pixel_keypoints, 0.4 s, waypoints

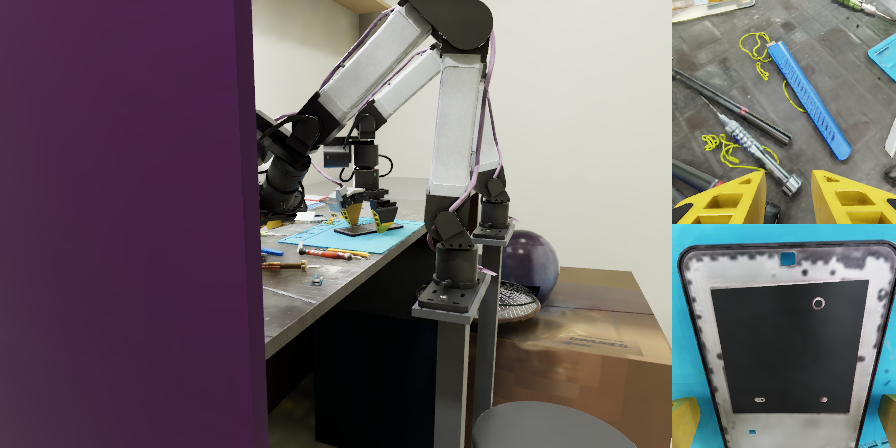R 73 3 1156, 2 98 19, -60 -14 78, 93. L -133 1 886, -37 54 76, 86 -12 50, 23. Camera 250, -1 -98 -20

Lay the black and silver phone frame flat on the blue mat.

R530426501542506512519498491 L446442500439499501414503498
